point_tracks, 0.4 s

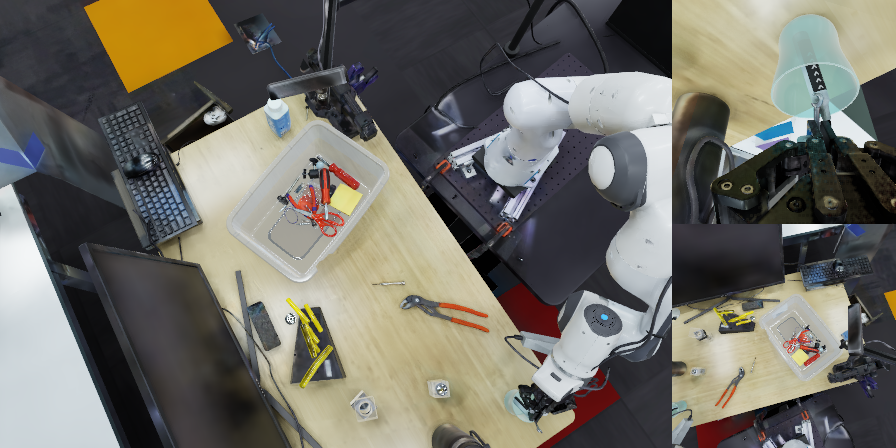R 467 450 1056, -12 79 60, 98 20 -7, 6. Camera 1252, 0 -28 -96
0: (555.5, 385.9, 0.984)
1: (528.8, 413.7, 1.057)
2: (539.9, 416.3, 1.055)

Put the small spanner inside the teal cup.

0: (549.3, 378.3, 1.013)
1: (524.7, 406.1, 1.086)
2: (533.0, 408.2, 1.085)
